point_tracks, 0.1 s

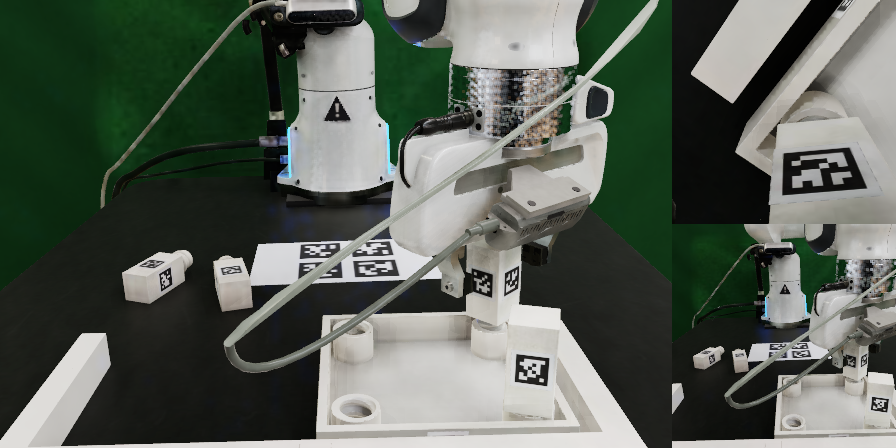R 127 31 533, 2 94 33, -80 21 -55, 79. Camera 283, -3 -95 -31
0: (507.8, 110.4, 0.493)
1: (538.7, 248.5, 0.561)
2: (453.5, 279.5, 0.506)

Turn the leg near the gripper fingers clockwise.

0: (503.7, 109.2, 0.494)
1: (534.9, 247.6, 0.561)
2: (452.7, 279.9, 0.502)
